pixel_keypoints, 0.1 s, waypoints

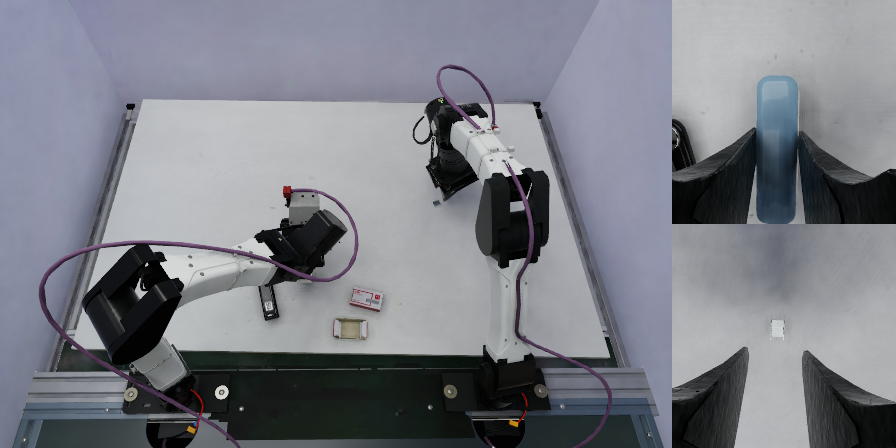R 254 -83 1080, 31 37 88, 38 80 -47, 40. L -66 54 993, 0 -26 96, 100 -1 0, 28. Camera 946, 0 -51 -86

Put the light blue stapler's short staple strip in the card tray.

R599422522600445518610469521 L467573519475543517466543517
